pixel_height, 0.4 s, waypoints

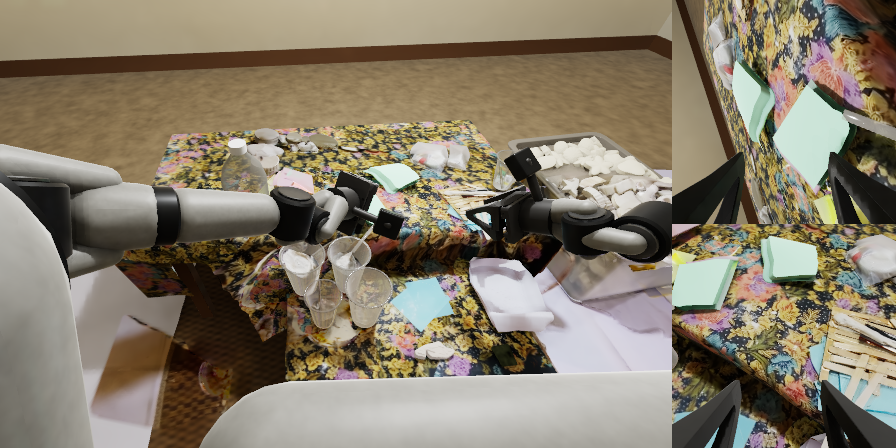R 277 431 452, -50 53 69, 81 2 58, 51. L 67 452 493, 51 56 65, -31 83 -47, 53. Base. Camera 631, 1 72 69, 100 -1 0

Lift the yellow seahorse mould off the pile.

R480209200501499500499 L357194217493493488495 B500500500
